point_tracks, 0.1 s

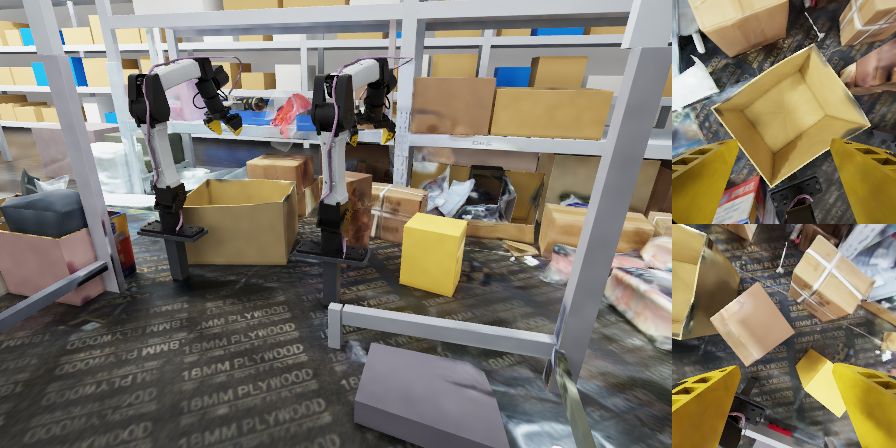R 110 -272 1213, -5 71 70, 98 -11 19, 94. L -395 -336 1345, 27 74 61, 80 18 -57, 94. Camera 665, 0 -92 -38
0: (373.9, 107.4, 1.129)
1: (352.7, 142.7, 1.202)
2: (386.0, 140.2, 1.224)
10: (212.5, 101.0, 1.272)
11: (238.2, 132.8, 1.313)
12: (218.3, 131.5, 1.378)

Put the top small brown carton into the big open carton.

0: (376.3, 109.3, 1.139)
1: (353.1, 144.5, 1.200)
2: (383.9, 141.7, 1.240)
10: (224.1, 102.8, 1.280)
11: (249.0, 134.3, 1.310)
12: (232.3, 133.1, 1.387)
